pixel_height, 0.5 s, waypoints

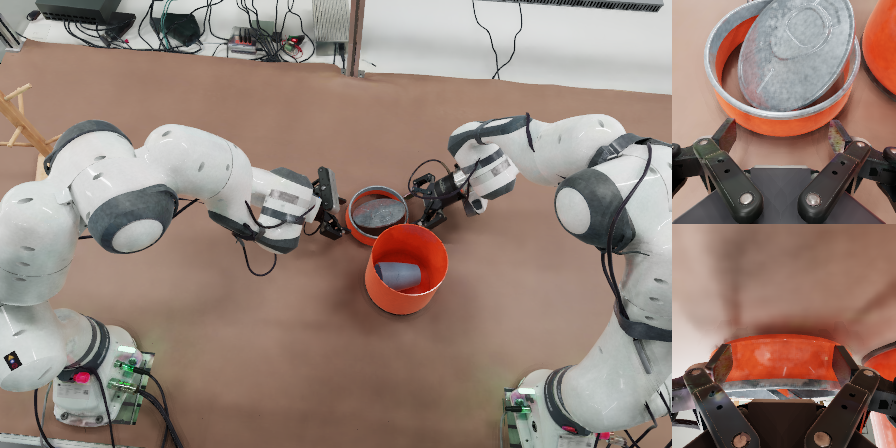R 227 1102 587, -69 71 -11, 15 -1 -99, 84. L 54 1091 562, 70 70 11, 15 1 -99, 84. Camera 1124, 2 90 45, 100 -2 0

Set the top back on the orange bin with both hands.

R403212022500500500500 L352218025499498501500
